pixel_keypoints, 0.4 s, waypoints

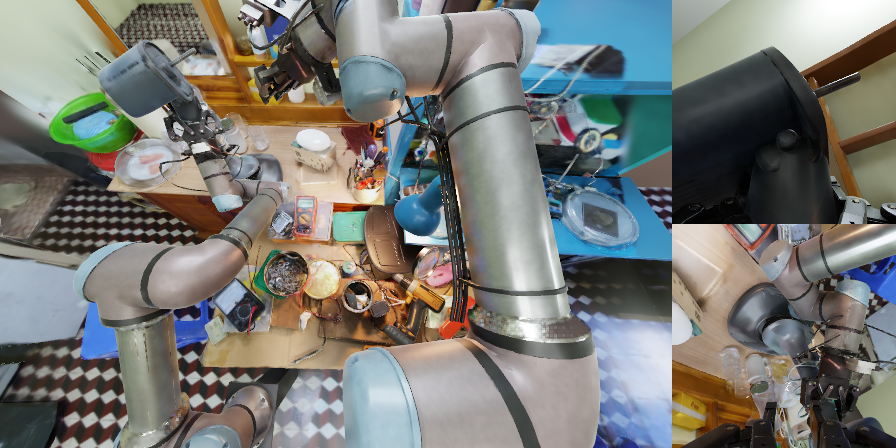R -145 -287 431, -66 2 75, -62 55 -56, 30. L -429 -346 549, -30 -93 -21, 87 -36 33, 62. Camera 790, -2 -41 -91

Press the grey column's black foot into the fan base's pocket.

R463254500445303504425310495 L368380510357315492341317516
